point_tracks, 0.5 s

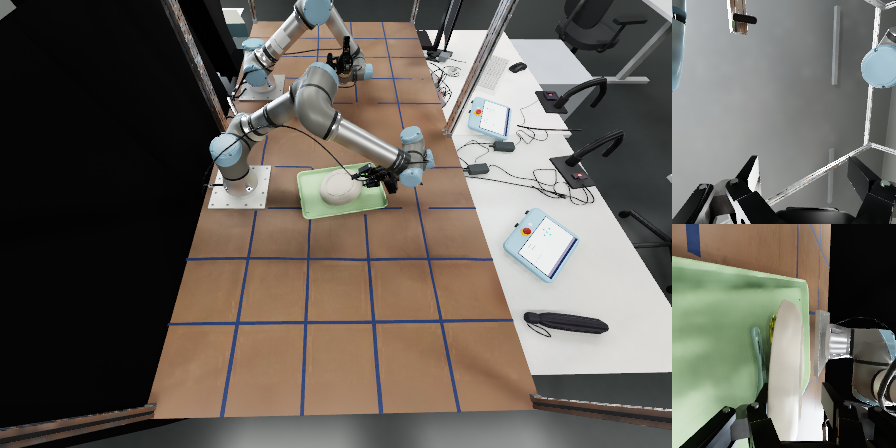R 84 -187 1165, -91 22 35, -41 -44 -79, 52. L 52 -776 1177, 4 12 -99, 3 99 13, 88. Camera 988, 1 -50 -87
0: (381.8, 173.2, 1.123)
1: (358.0, 185.7, 1.194)
2: (352.1, 176.2, 1.136)
10: (345.8, 61.0, 1.296)
11: (348.1, 61.0, 1.184)
12: (347.6, 34.8, 1.170)

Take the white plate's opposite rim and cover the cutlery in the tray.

0: (377.4, 173.5, 1.124)
1: (360.2, 189.8, 1.221)
2: (348.0, 179.9, 1.158)
10: (345.8, 61.1, 1.296)
11: (348.1, 61.0, 1.184)
12: (347.6, 34.8, 1.170)
